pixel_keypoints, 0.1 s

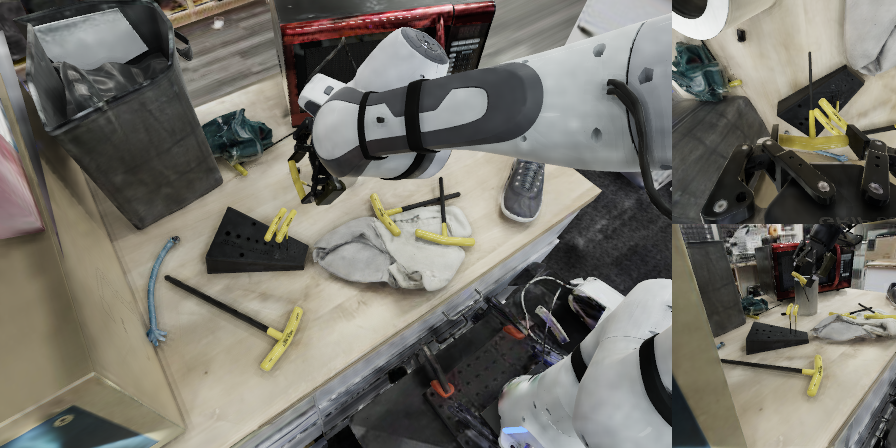R -66 -79 749, -51 39 77, 32 91 -26, 79. Camera 760, 0 -56 -83

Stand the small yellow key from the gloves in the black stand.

R476381509438409495444451506
